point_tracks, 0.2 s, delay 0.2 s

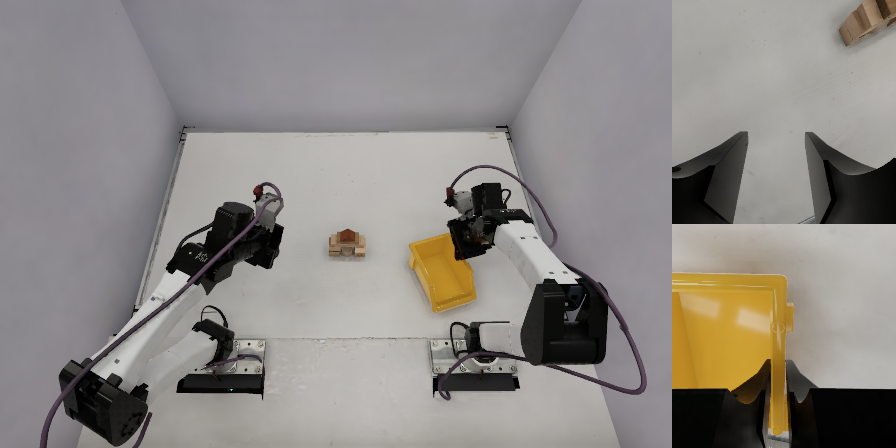R 325 83 968, -11 19 98, 95 -26 16, 12. L -167 55 886, 32 -19 93, 89 40 -23, 50. Camera 963, 0 -50 -87
0: (483.0, 250.0, 0.851)
1: (454.7, 257.3, 0.966)
2: (465.5, 254.0, 0.971)
10: (237.9, 261.1, 0.775)
11: (278.8, 253.0, 0.878)
12: (254.3, 241.1, 0.894)

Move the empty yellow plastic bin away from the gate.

0: (485.6, 242.5, 0.861)
1: (457.3, 247.2, 0.977)
2: (463.9, 244.8, 0.981)
10: (237.9, 261.2, 0.775)
11: (278.9, 253.1, 0.878)
12: (254.2, 241.1, 0.894)
